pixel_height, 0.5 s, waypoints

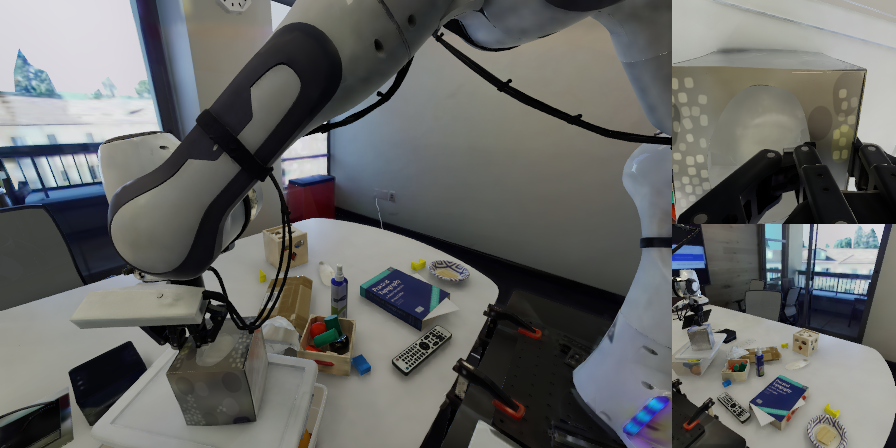R -235 366 334, 1 100 0, -100 1 -6, 24. Camera 590, 0 37 93, 100 0 0

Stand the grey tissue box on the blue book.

R182308316500500500488
